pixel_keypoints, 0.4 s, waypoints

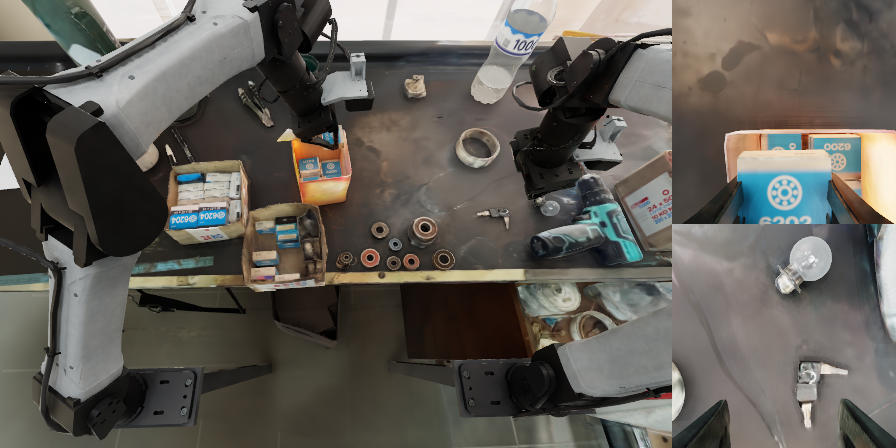R 353 -80 537, 26 36 90, 7 92 -39, 56. L -8 -164 537, 41 32 85, 12 91 -40, 41. Camera 548, 2 -41 -91

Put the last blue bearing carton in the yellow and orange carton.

R749380561724428529719472537 L462296500498384502494350498
